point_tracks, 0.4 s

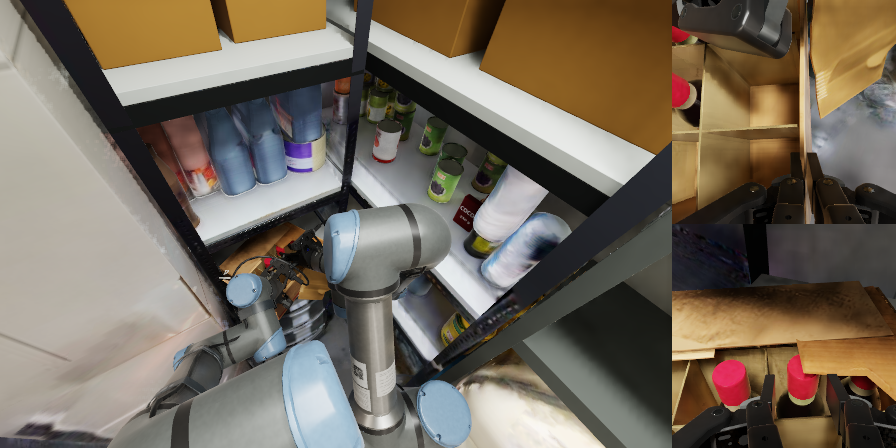R -174 96 1003, -71 -8 70, 59 -61 53, 37. L -178 229 928, 10 27 96, 82 53 -23, 6. Camera 998, 3 -64 -77
0: (308.5, 256.7, 0.919)
1: (281.2, 256.5, 0.988)
2: (292.3, 245.8, 1.018)
10: (269.8, 292.9, 0.813)
11: (284.7, 296.4, 0.925)
12: (278.6, 291.8, 0.931)

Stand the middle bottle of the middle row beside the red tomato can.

0: (308.5, 256.9, 0.920)
1: (281.0, 257.0, 0.988)
2: (292.0, 246.1, 1.019)
10: (270.2, 293.8, 0.810)
11: (284.7, 296.7, 0.923)
12: (280.0, 293.1, 0.928)
